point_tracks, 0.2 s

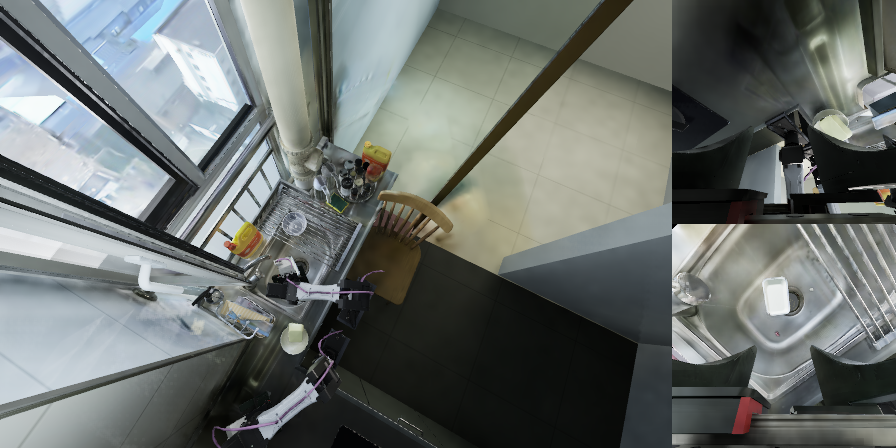R -197 260 1259, -20 -25 95, 93 -36 10, 87. L -234 670 999, -14 36 92, -44 -86 27, 86. Camera 1349, 0 -31 -95
0: (294.5, 293.6, 1.145)
1: (282.1, 285.1, 1.253)
2: (304.0, 276.3, 1.264)
10: (269.1, 417.6, 0.889)
11: (266.4, 393.3, 1.013)
12: (277.5, 423.3, 0.985)

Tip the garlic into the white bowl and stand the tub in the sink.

done
